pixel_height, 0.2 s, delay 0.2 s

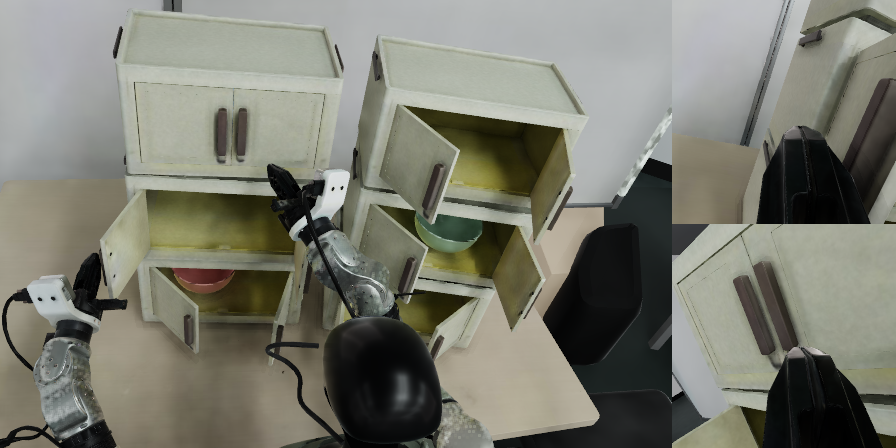R -18 489 669, -60 -30 74, 67 33 67, 0. L -271 649 609, -3 -30 95, 94 -33 -7, 0. Camera 929, 10 65 75, 99 -15 0

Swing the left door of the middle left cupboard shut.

R302238403521510516500 L151263281501500505500
